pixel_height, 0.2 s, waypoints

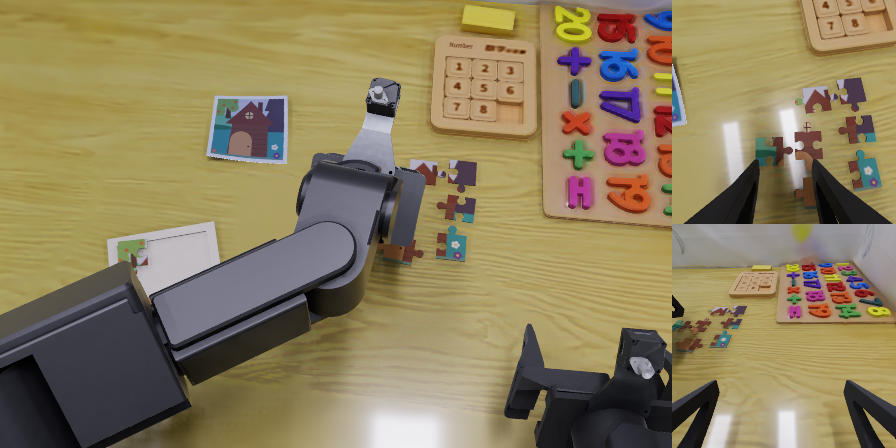R 218 682 262, 6 36 93, 100 3 -8, 99. L 38 708 428, 17 82 55, 96 -2 -26, 41. Camera 760, 0 87 49, 100 0 0

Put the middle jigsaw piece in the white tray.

R589343079500500500501 L385188046501505502501
